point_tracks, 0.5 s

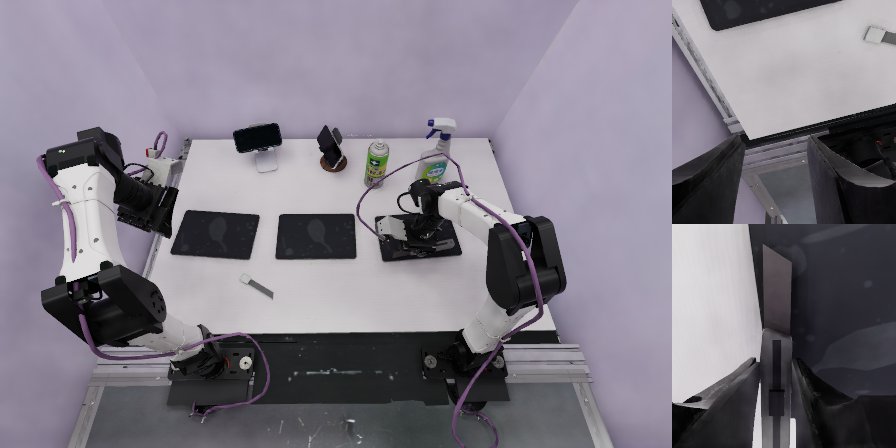R 234 70 904, -18 53 83, -5 -85 53, 23. L -401 10 725, 8 30 95, 96 24 -15, 45. Camera 857, 0 -52 -86
0: (437.5, 226.5, 0.804)
1: (420.1, 255.3, 0.892)
2: (417.4, 241.9, 0.915)
10: (121.6, 210.3, 0.611)
11: (172.0, 231.7, 0.720)
12: (146.8, 224.7, 0.730)

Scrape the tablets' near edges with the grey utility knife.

0: (421.4, 218.2, 0.776)
1: (404.8, 243.5, 0.873)
2: (403.9, 237.0, 0.883)
10: (121.6, 210.2, 0.611)
11: (172.2, 231.8, 0.720)
12: (146.6, 224.7, 0.730)
